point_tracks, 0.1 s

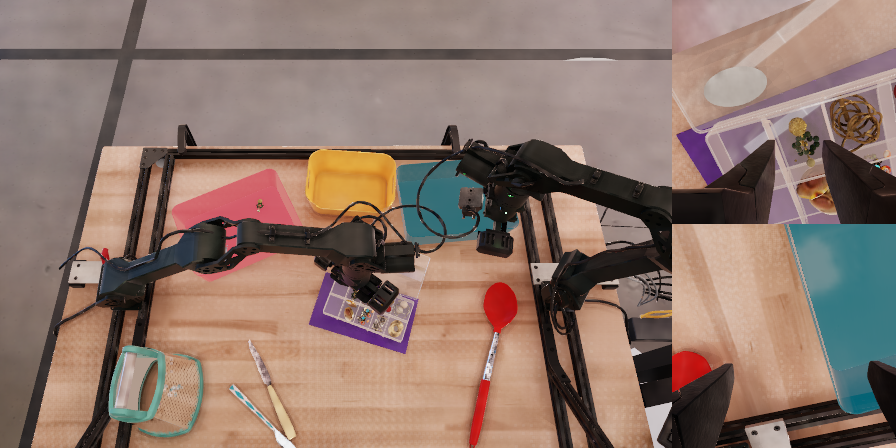R 311 5 998, 0 41 91, 22 -89 40, 70. L 40 135 1051, 1 41 91, 78 57 -26, 24. Camera 1052, 0 -41 -91
0: (507.3, 199.7, 0.889)
1: (486.2, 246.3, 0.980)
2: (490.4, 206.9, 1.016)
10: (356.1, 269.0, 0.941)
11: (362.5, 293.2, 1.045)
12: (346.5, 280.8, 1.057)

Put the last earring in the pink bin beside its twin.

0: (507.4, 199.8, 0.889)
1: (486.3, 246.4, 0.981)
2: (490.5, 206.9, 1.016)
10: (356.1, 269.0, 0.941)
11: (364.1, 294.5, 1.044)
12: (344.9, 279.6, 1.058)
